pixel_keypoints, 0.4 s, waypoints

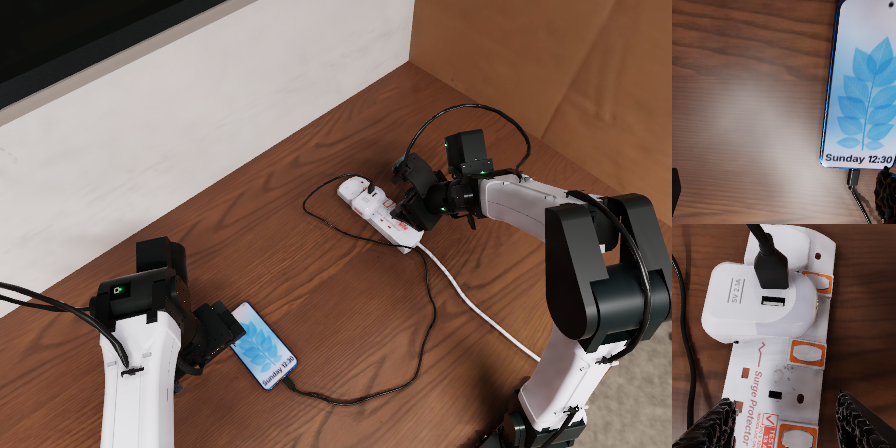R 132 -37 849, -53 7 84, 60 -66 44, 44. L -200 207 657, 2 52 85, 74 -58 34, 89. Camera 784, -1 -51 -86

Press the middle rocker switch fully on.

R618454484560480484580445486 L345666500400665501338741499
